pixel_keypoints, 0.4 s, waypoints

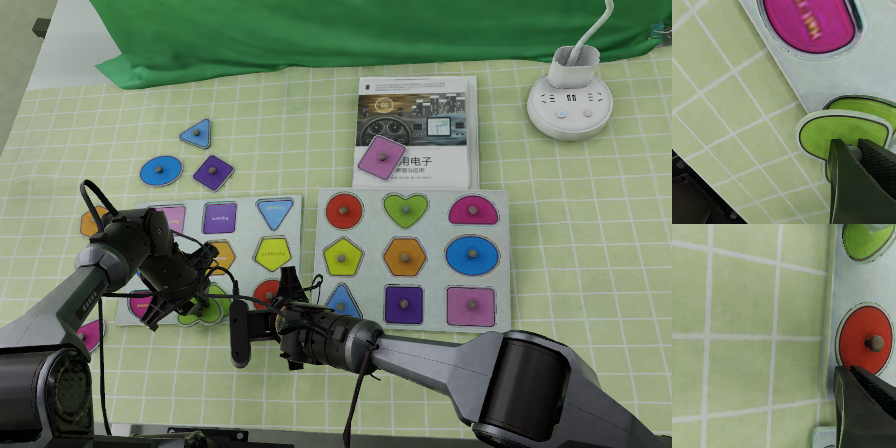R -78 136 852, -20 6 98, -8 -100 4, 4. L -214 125 851, 13 54 83, 55 -74 39, 12. Camera 837, -12 -41 -90

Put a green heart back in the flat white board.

R462646507454647506453620507 L342557514376601512365621515
